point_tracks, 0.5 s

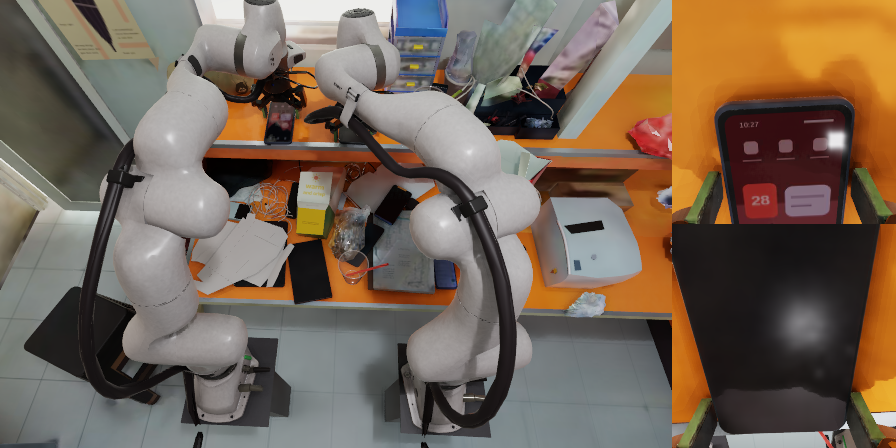R 48 -234 1058, 0 62 79, 100 4 -3, 91. L -159 -316 1100, 1 49 87, 100 3 -3, 90. Camera 1156, -1 -48 -87
0: (354.6, 104.1, 0.964)
1: (333.5, 140.4, 1.060)
2: (372.7, 141.6, 1.057)
10: (276.1, 83.1, 0.996)
11: (300.7, 117.0, 1.099)
12: (263.4, 116.1, 1.102)

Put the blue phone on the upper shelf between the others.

0: (357.5, 91.0, 0.913)
1: (335.1, 130.3, 1.009)
2: (376.3, 131.5, 1.006)
10: (275.9, 74.1, 0.946)
11: (301.9, 110.3, 1.049)
12: (262.6, 109.4, 1.052)
